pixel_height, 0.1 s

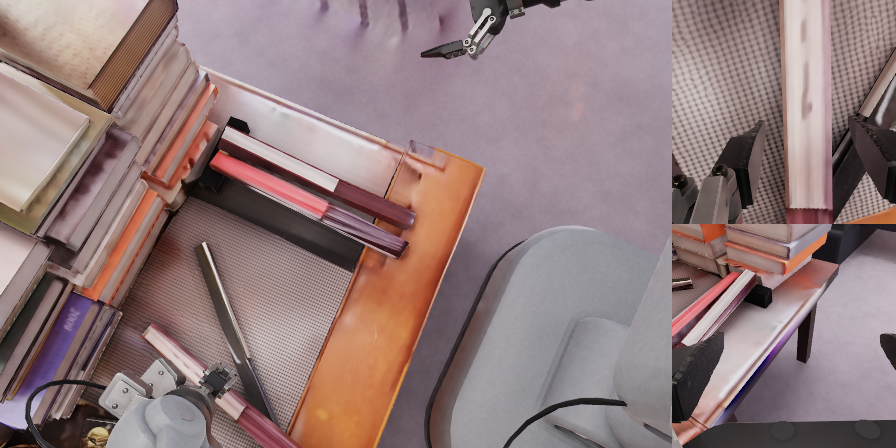R 113 775 476, -91 40 -10, -11 -1 99, 100. L -176 930 -29, 2 99 14, 59 -12 80, 52. Camera 965, 0 97 23, 100 0 0

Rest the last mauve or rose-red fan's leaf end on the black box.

R416024190 L215391032500500500501
